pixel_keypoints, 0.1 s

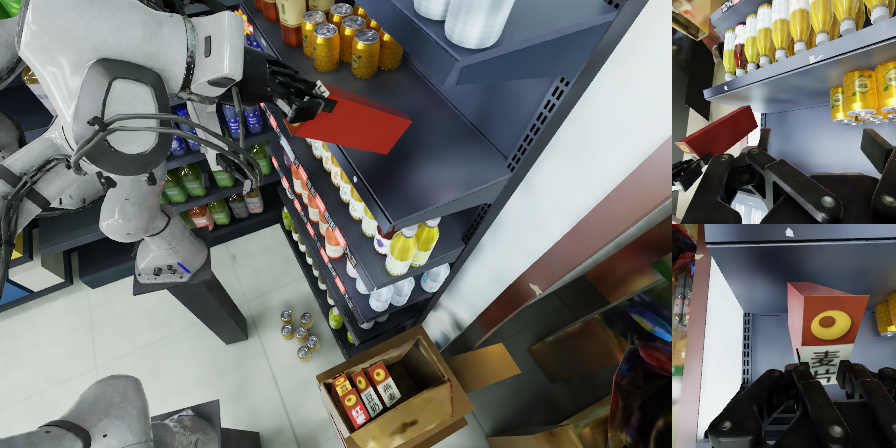R -21 -194 538, 75 -2 66, -43 -77 47, 30. L -245 -412 716, 84 43 35, 20 -83 53, 88. Camera 545, 0 -53 -85

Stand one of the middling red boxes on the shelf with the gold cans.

R437304574507322560501311534 L323147500
